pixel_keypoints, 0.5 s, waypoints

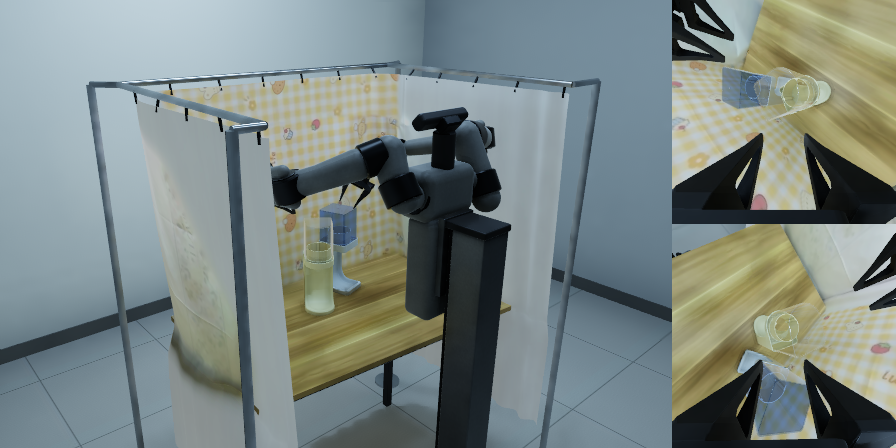R 41 -75 1990, -48 88 -6, -88 -48 -5, 50. L -133 -60 1903, 43 63 65, -26 77 -58, 50. Camera 981, 0 -94 -34

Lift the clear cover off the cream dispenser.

R539437490520484492509467505 L439438518457487511458470513
